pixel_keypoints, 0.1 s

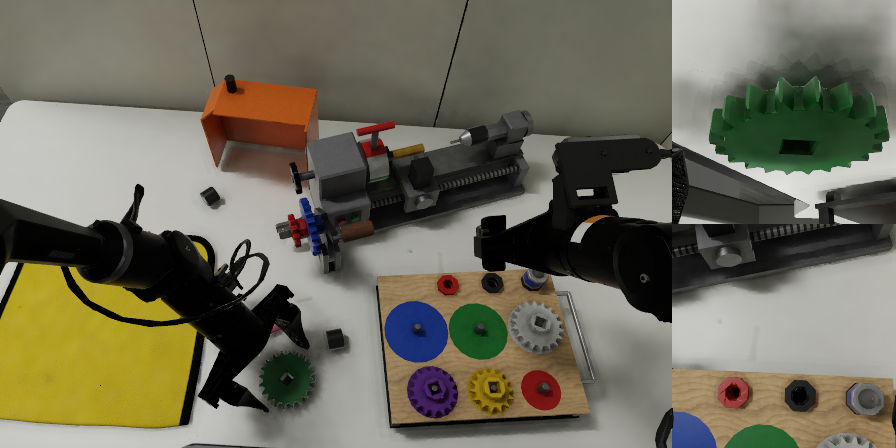R 210 10 571, -10 -8 99, 99 -7 10, 91. L -73 192 664, 49 68 55, 51 -73 45, 88. Camera 708, 0 -51 -86

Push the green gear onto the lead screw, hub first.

R751534500637518500736508500 L393648513469675511425777516
